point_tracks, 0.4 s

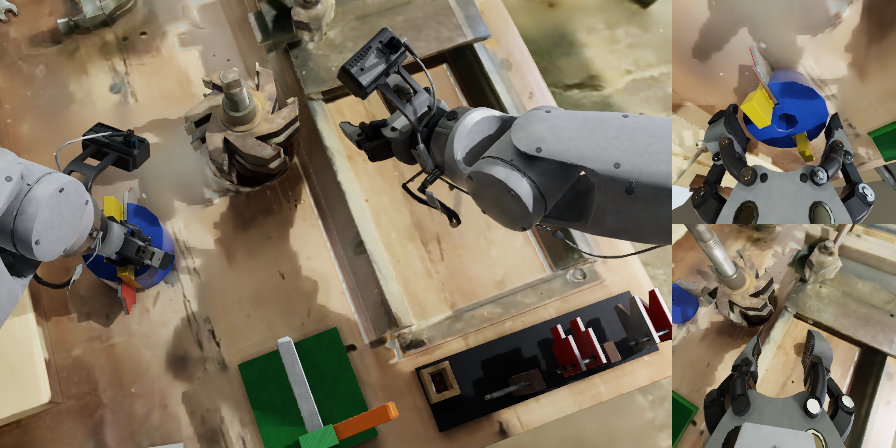R 33 -135 756, -60 -34 72, 68 -69 24, 59. L -262 26 783, 6 18 98, 94 33 -12, 109. Camera 798, 0 -32 -95
0: (435.2, 135.5, 0.669)
1: (341.3, 133.4, 0.746)
2: (385.6, 90.4, 0.765)
10: (80.8, 228.6, 0.665)
11: (172.0, 262.2, 0.776)
12: (79.0, 228.0, 0.791)

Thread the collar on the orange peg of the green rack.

0: (380.9, 134.6, 0.641)
1: (288.8, 134.5, 0.718)
2: (331.8, 90.0, 0.736)
10: (78.6, 232.1, 0.663)
11: (163.8, 272.8, 0.770)
12: (89.0, 225.4, 0.790)
